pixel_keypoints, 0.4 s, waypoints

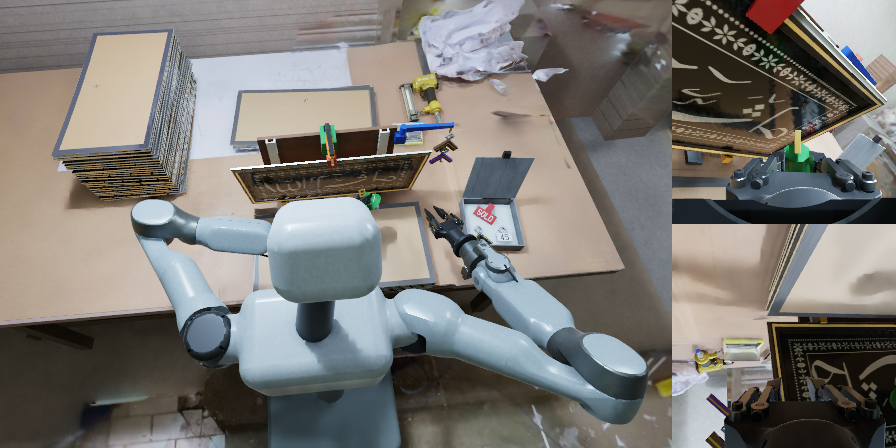R 295 -45 1199, -34 -59 73, -94 27 -21, 31. L 92 -82 1166, 66 -48 58, 65 -4 -76, 28. Camera 1215, -1 -47 -88

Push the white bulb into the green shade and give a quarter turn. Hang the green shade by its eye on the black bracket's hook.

R627507484620480499603476497 L494485473528463479523462461
